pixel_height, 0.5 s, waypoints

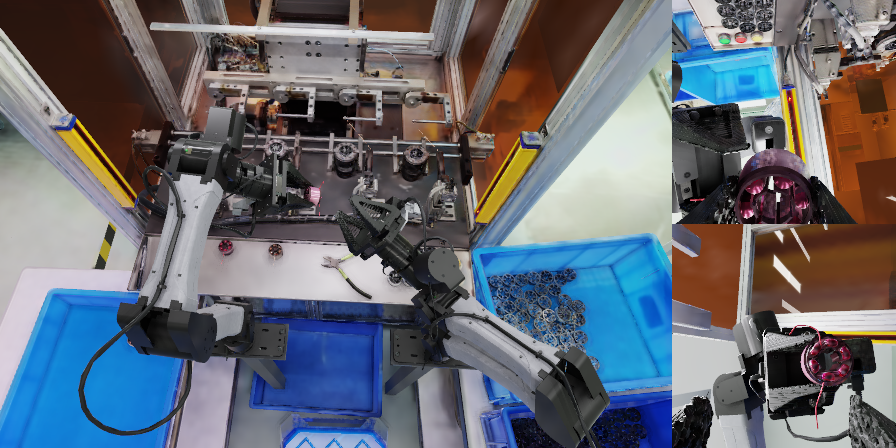R 29 651 375, -75 -35 56, -38 92 6, 68. L -48 652 406, 81 58 11, -2 -16 99, 35. Camera 1076, 1 88 47, 100 -1 0

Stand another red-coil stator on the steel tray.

R349210425499500500499 L311188445504499494489
